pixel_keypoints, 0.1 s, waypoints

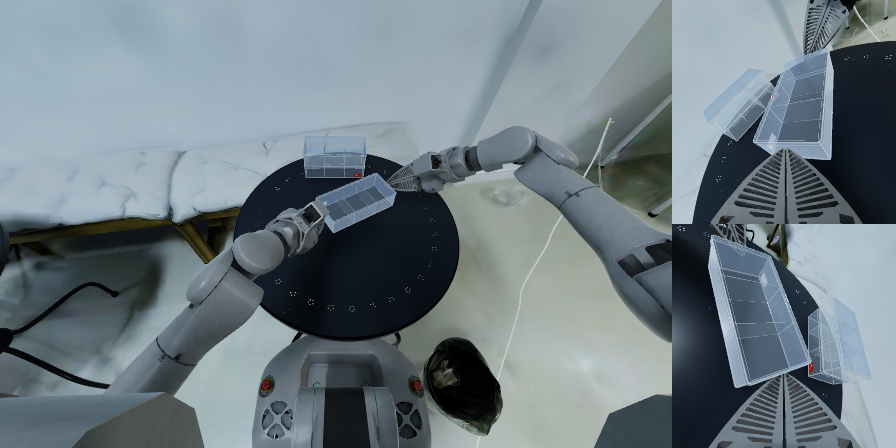R 161 -118 806, -62 12 78, -11 -99 6, 0. L -44 -22 735, 30 -25 92, 63 78 0, 0. Base. Head 0 54. Camera 685, 1 -59 -80

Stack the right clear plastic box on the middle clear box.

R584407498550428502550418502 L456471522480466518473454518 B500500501 E500499
